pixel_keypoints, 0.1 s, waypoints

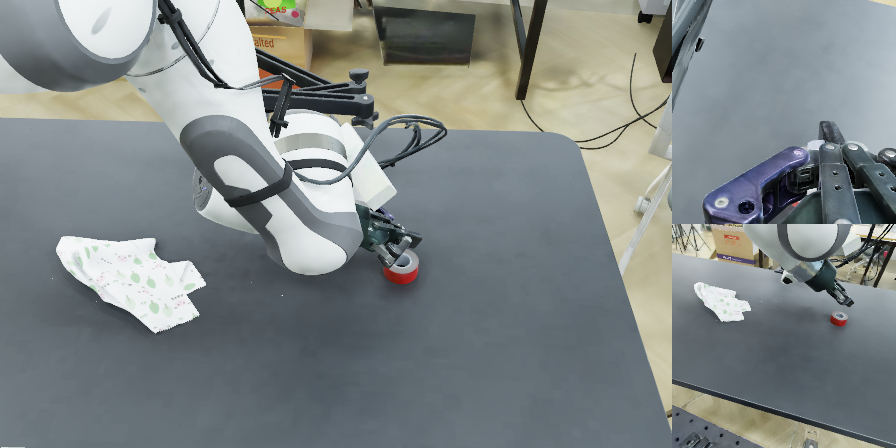R 108 22 986, 75 20 63, 36 67 -65, 0. Camera 794, 0 -70 -71

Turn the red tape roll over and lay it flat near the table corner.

R512497501571515502579532498
